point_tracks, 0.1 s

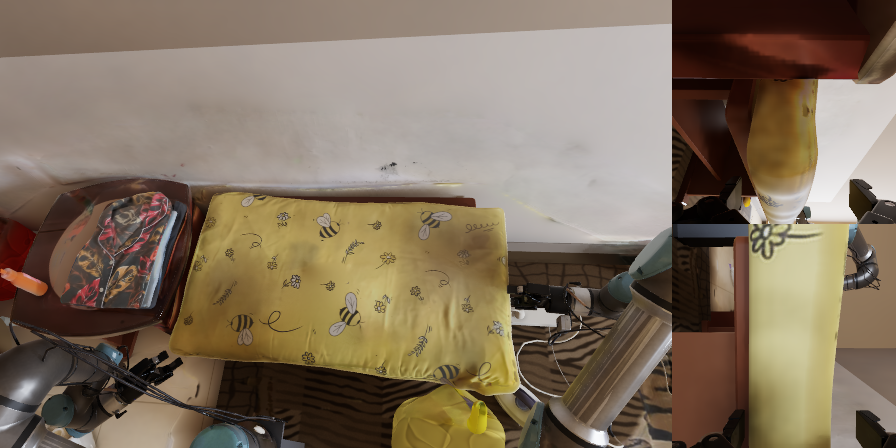R 471 200 1236, -98 -6 18, -13 -47 -87, 88. L -468 386 1275, 81 -55 18, -13 -47 -87, 87. Camera 1687, -13 -47 -87
0: (548.7, 299.0, 1.214)
1: (499.4, 301.0, 1.283)
2: (507.0, 288.5, 1.189)
10: (137.9, 382.4, 1.253)
11: (166.3, 352.8, 1.228)
12: (182.8, 360.5, 1.321)

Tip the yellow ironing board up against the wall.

0: (549.5, 298.2, 1.207)
1: (499.9, 300.2, 1.276)
2: (507.6, 287.5, 1.182)
10: (140.9, 378.2, 1.258)
11: (169.1, 348.5, 1.233)
12: (185.5, 356.6, 1.326)
